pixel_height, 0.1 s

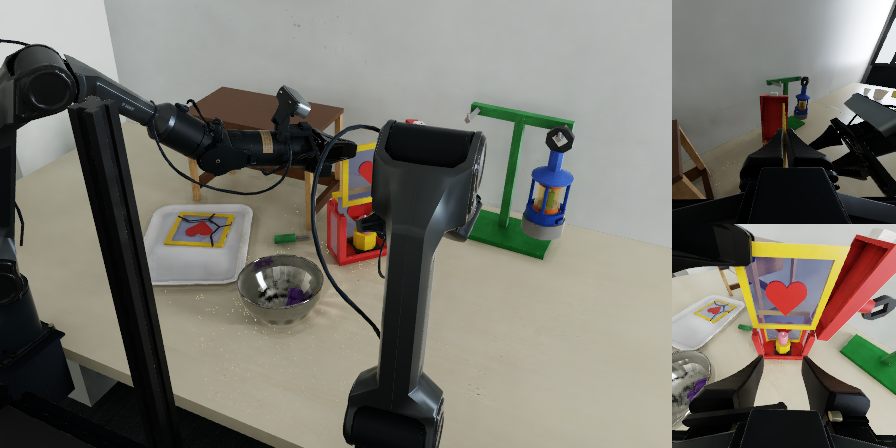R 90 570 902, -30 53 79, 94 1 35, 49. L 19 476 959, 92 18 36, 36 -1 -93, 4. Camera 706, 0 54 84, 100 0 0

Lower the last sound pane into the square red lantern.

R391216135500500500501 L347152223500500500496
